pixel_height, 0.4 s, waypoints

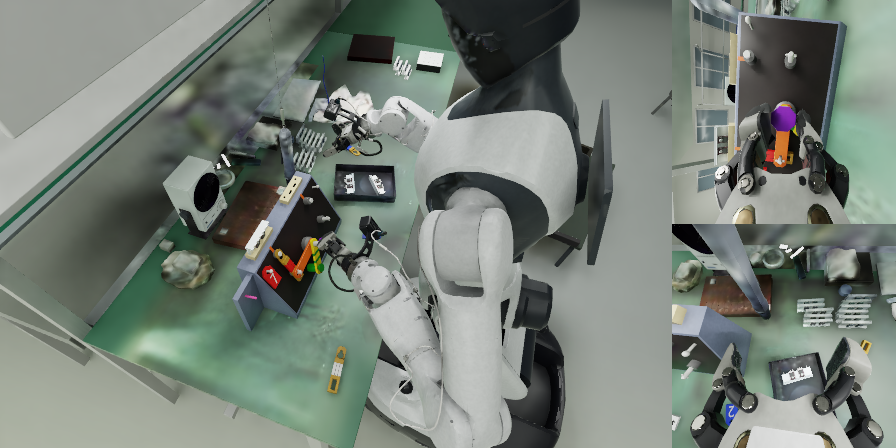R -27 787 952, -80 56 19, 25 3 97, 120. L -22 854 602, -52 35 78, 50 86 -5, 32. Camera 995, 0 79 62, 100 0 0

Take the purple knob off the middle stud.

L331243145500500500468
